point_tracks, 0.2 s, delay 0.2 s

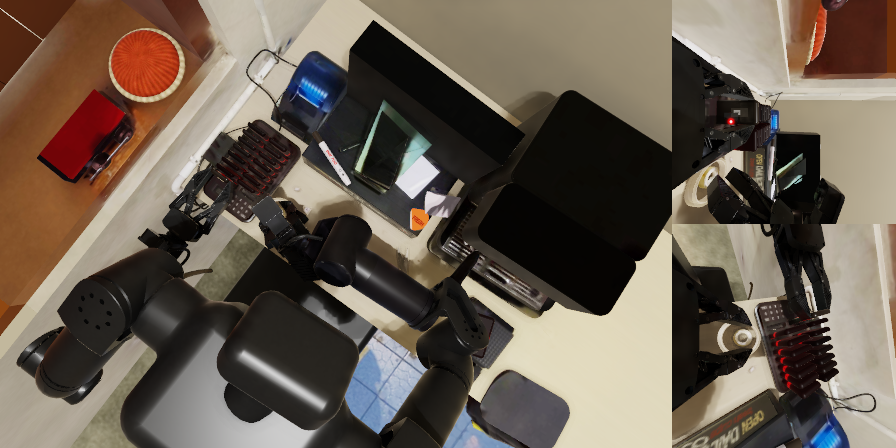R -146 -26 1143, -33 -37 87, 80 -60 4, 44. L -268 -105 1097, 59 -80 5, 81 59 -5, 49. Camera 1182, 0 -7 -100
0: (287.1, 232.4, 1.039)
1: (264.6, 221.0, 1.142)
2: (285.9, 205.2, 1.145)
10: (188.4, 220.3, 1.091)
11: (232.0, 187.4, 1.096)
12: (208.2, 169.8, 1.099)

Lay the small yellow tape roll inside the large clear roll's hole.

0: (286.7, 231.8, 1.032)
1: (264.1, 220.3, 1.135)
2: (285.6, 204.4, 1.137)
10: (190.2, 221.2, 1.101)
11: (230.2, 186.2, 1.106)
12: (213.4, 173.7, 1.109)
